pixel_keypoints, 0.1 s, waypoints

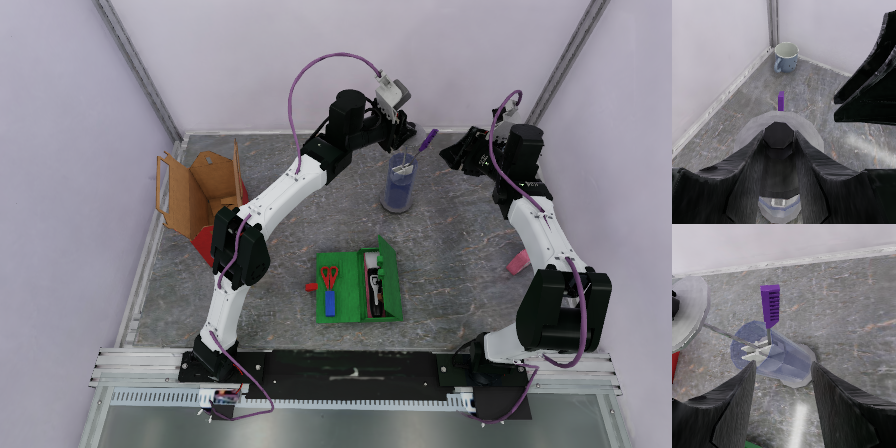R 276 -169 910, -38 -59 71, 86 5 51, 45. L 169 -222 879, 87 -38 32, 49 75 -45, 23. Camera 970, -4 -50 -87

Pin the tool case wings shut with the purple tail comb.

R651427490608384486625388484 L529381501575362507571354496
